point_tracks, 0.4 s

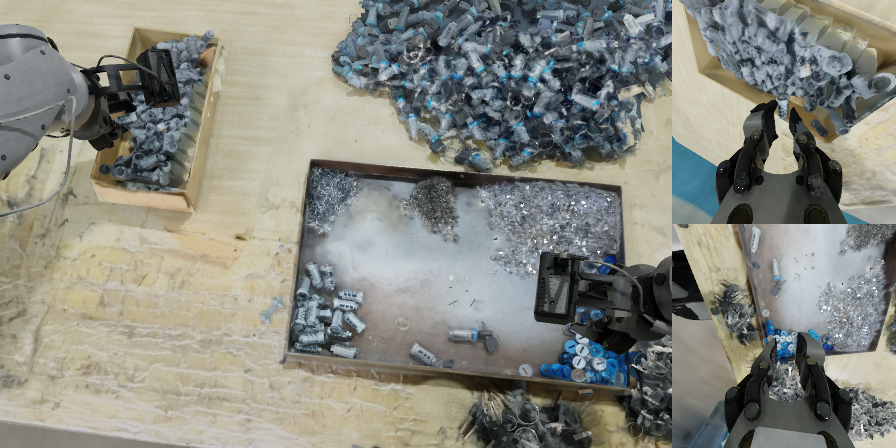R 284 106 770, -33 27 90, 21 -91 35, 26. L -301 -141 911, 8 -1 100, 24 97 -1, 14. Camera 890, 0 -35 -94
0: (660.2, 298.5, 0.661)
1: (578.5, 334.7, 0.762)
2: (581.7, 296.9, 0.778)
10: (76.1, 106.3, 0.792)
11: (119.8, 133.2, 0.911)
12: (114.0, 109.1, 0.912)

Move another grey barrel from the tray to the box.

0: (660.2, 298.6, 0.661)
1: (578.4, 335.5, 0.762)
2: (581.8, 296.3, 0.778)
10: (72.8, 100.7, 0.779)
11: (118.6, 133.4, 0.898)
12: (110.4, 99.4, 0.899)
